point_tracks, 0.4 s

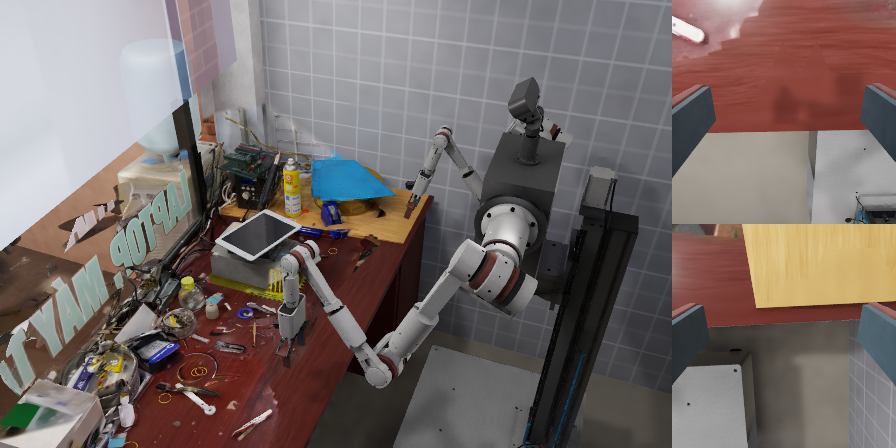R 271 -44 2273, -24 72 65, 42 -53 74, 78. L -112 353 1670, -1 81 58, 38 -54 75, 78. Base. Camera 1375, 0 -83 -56
0: (421.0, 186.8, 2.196)
1: (405.8, 218.8, 2.237)
2: (414.6, 205.1, 2.310)
10: (292.6, 323.3, 1.600)
11: (302.0, 343.1, 1.707)
12: (286.1, 368.5, 1.633)
base: (0.000, 0.000, 0.000)

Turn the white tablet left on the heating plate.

0: (421.0, 186.8, 2.195)
1: (405.8, 218.9, 2.237)
2: (414.6, 205.1, 2.309)
10: (292.7, 323.3, 1.600)
11: (301.9, 343.1, 1.707)
12: (286.1, 368.5, 1.633)
base: (0.020, 0.002, 0.000)
